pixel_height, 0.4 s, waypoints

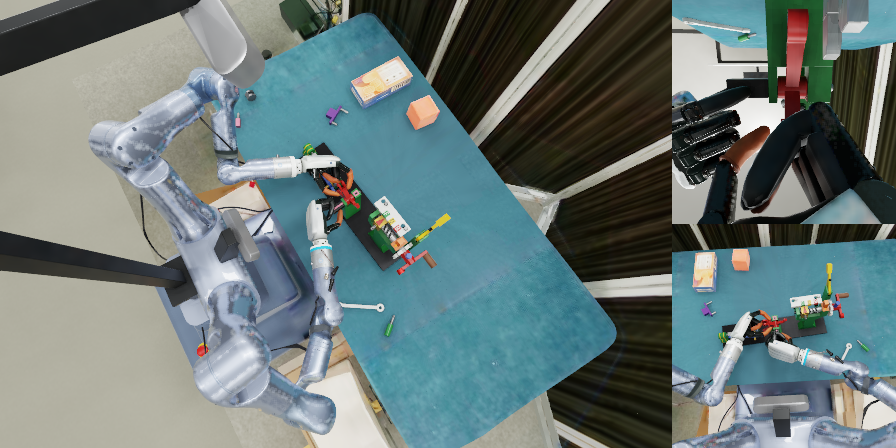R 4 930 274, 45 80 41, -61 -6 79, 20, tips -35 95 112, -58 113 138, -43 77 79, -57 76 66, -73 78 56. L 19 892 312, 60 7 -79, 80 0 61, 27, tips 13 94 119, 35 124 141, 30 83 80, 44 81 69, 59 84 56. Camera 1051, 0 97 24, 100 0 0

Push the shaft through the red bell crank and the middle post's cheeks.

R337208121500500500507t500500500i500499500 L342190163500500500505t500500500i500500500
